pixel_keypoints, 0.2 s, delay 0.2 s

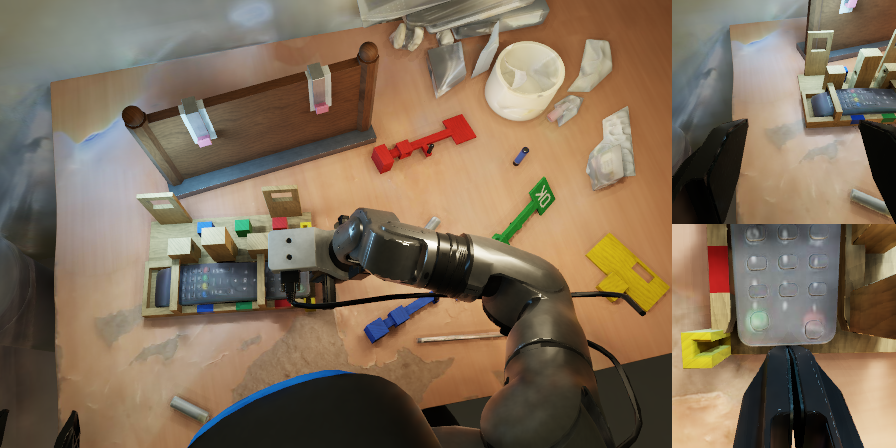R -29 72 688, -41 37 83, -6 -92 38, 0. L -284 188 477, 2 -77 64, 100 1 -1, 63. Camera 687, 0 -34 -94

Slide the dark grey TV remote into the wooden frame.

R511536498472588498472567498 L145923500242797500162795500
